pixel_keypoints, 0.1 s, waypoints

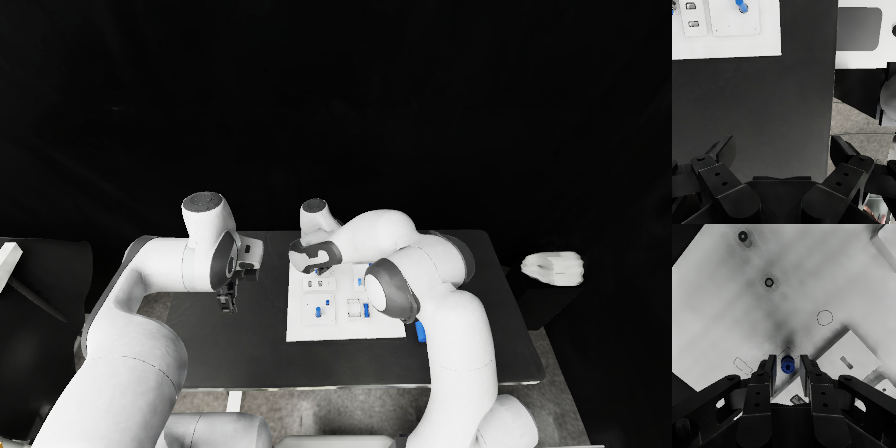R -68 160 1245, -2 65 76, 74 52 -43, 22. L -251 175 878, -3 66 75, 1 75 -66, 85. Camera 1093, 2 -65 -76

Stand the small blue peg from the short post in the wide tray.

R480537498479564494483569502
